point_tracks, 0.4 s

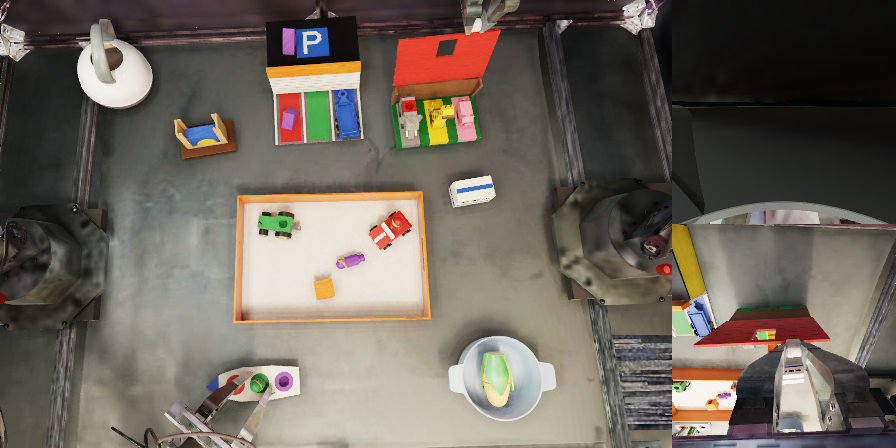R 202 -288 622, 1 22 98, 99 -11 1, 14. L -122 247 656, 59 -68 42, -79 -60 15, 31. Camera 725, -2 -22 -98
0: (506.9, -43.9, 0.505)
1: (463.9, 25.8, 0.622)
2: (487.3, 23.4, 0.622)
10: (198.3, 457.7, 0.606)
11: (243.1, 375.1, 0.660)
12: (268.5, 396.7, 0.652)

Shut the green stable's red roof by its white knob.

0: (515.1, -11.9, 0.493)
1: (469.4, 41.5, 0.612)
2: (490.3, 39.3, 0.613)
10: (198.3, 457.7, 0.606)
11: (243.0, 375.0, 0.660)
12: (268.6, 396.9, 0.652)
